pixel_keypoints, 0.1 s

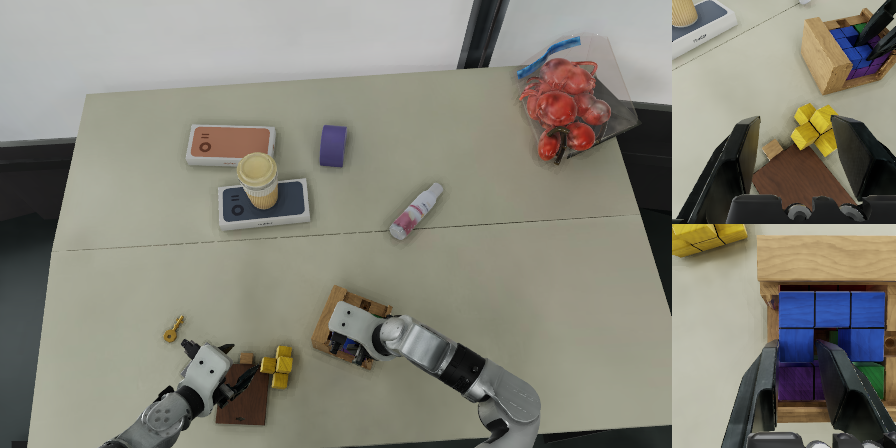R 30 204 1008, -46 21 86, 37 -84 40, 23. L -150 216 936, 55 -38 75, 77 56 -28, 49. Camera 1058, -2 -43 -90

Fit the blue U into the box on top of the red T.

R553671500514686504520663498 L353766500424720499391679501
